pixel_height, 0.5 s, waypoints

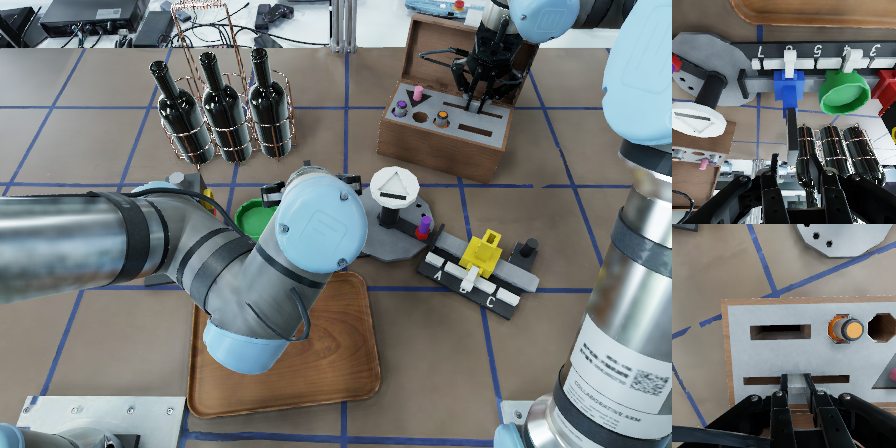R 280 583 663, 0 100 -1, -93 0 36, 21. L -44 507 398, -11 70 70, -99 0 -15, 37. Camera 702, -1 84 54, 100 1 0

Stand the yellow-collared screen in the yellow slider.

R488067207500500500479 L310184195500500500499
